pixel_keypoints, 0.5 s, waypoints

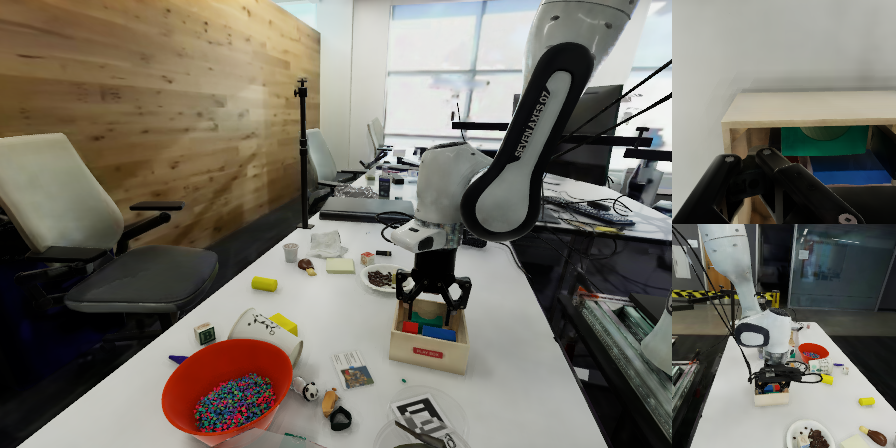R 188 192 662, -1 95 32, 96 9 -26, 68. Camera 430, 1 -94 -33

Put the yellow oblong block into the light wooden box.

R596522469566600474615611467
